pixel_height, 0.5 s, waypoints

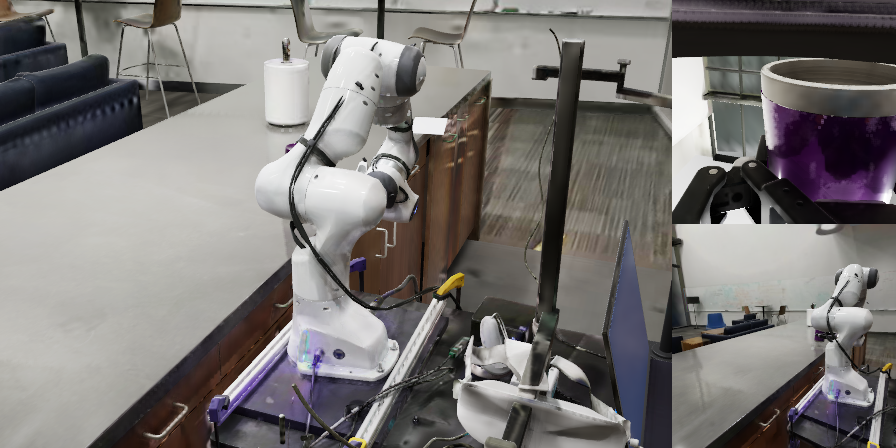R -117 693 1913, -92 -9 39, -39 -1 -92, 78. Camera 865, 0 39 92, 100 0 0

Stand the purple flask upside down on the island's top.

R293189148500499498465
